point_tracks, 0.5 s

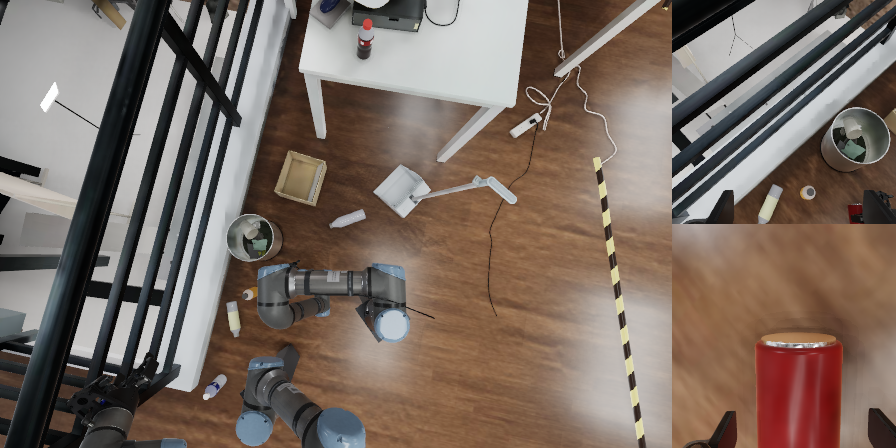R -221 328 1750, -20 26 94, 76 -57 32, 87. L -531 372 828, -28 -31 91, 81 -58 5, 88. Camera 1837, 0 -10 -99
0: (298.6, 280.5, 1.637)
1: (289.0, 288.5, 1.733)
2: (304.2, 276.4, 1.767)
10: (120.6, 401.6, 0.719)
11: (153.3, 352.0, 0.831)
12: (118.9, 376.3, 0.825)

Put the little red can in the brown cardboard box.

0: (298.0, 280.9, 1.658)
1: (288.6, 288.8, 1.754)
2: (303.6, 276.8, 1.788)
